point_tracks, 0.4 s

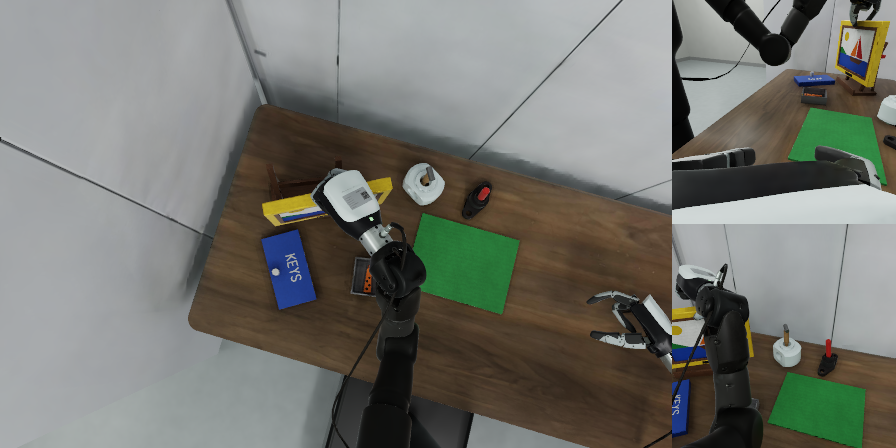R 544 198 1048, -98 8 19, -5 -99 13, 54, tips -57 114 172, -53 189 168, -38 120 98, -57 127 97, -78 130 93. L -15 -53 983, -30 -1 95, -16 -99 -6, 25, tips 61 130 171, 57 176 164, 42 123 105, 60 125 99, 80 126 100. Camera 1218, 0 -15 -99
0: (657.5, 315.6, 1.024)
1: (596.7, 335.9, 1.043)
2: (592.4, 300.3, 1.052)
3: (-0.057, 0.114, 0.172)
4: (-0.053, 0.189, 0.168)
5: (-0.038, 0.120, 0.098)
6: (-0.057, 0.127, 0.097)
7: (-0.078, 0.130, 0.093)
10: (348.0, 194.1, 0.869)
11: (326.4, 185.7, 0.982)
12: (330.0, 208.3, 0.984)
13: (0.061, 0.130, 0.171)
14: (0.057, 0.176, 0.164)
15: (0.042, 0.123, 0.105)
16: (0.060, 0.125, 0.099)
17: (0.080, 0.126, 0.100)

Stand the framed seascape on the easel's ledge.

0: (657.5, 315.6, 1.024)
1: (596.9, 337.5, 1.042)
2: (592.2, 298.7, 1.053)
4: (-0.053, 0.188, 0.168)
10: (333.0, 168.7, 0.883)
11: (316.2, 176.7, 0.998)
12: (317.4, 186.5, 0.997)
13: (0.061, 0.129, 0.171)
